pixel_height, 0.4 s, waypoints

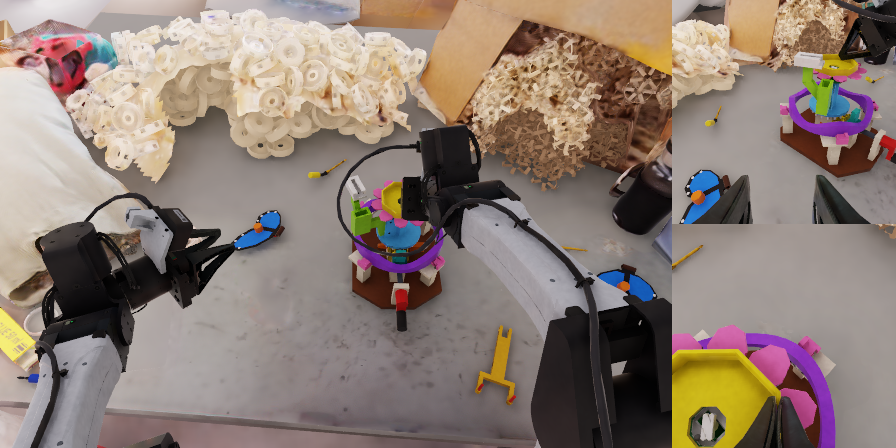R 152 571 517, 1 70 72, 100 0 -2, 3. L -169 528 387, 73 18 67, 68 0 -74, 33. Camera 752, 0 78 62, 100 0 0

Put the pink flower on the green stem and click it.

R424194179499478499497 L218243224500500500501
